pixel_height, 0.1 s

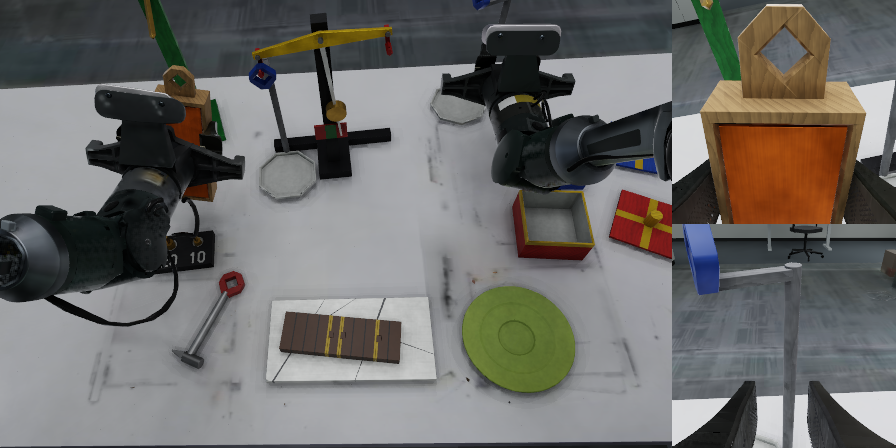R 192 453 540, 7 18 98, 100 1 -7, 27. L -210 414 394, -1 35 94, 98 17 -5, 59. Camera 569, -6 85 52, 100 7 0

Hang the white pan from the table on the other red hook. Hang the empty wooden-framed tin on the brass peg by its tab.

R496055118496520502501 L175110160515480490490
